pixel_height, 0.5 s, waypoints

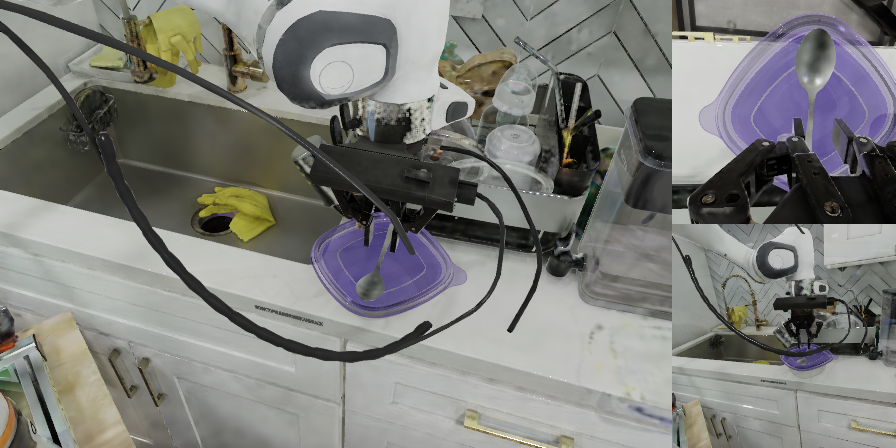R 59 465 483, 0 100 -1, -95 0 31, 31. Camera 813, 0 67 74, 100 0 0

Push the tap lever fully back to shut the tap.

R380207425500500499516
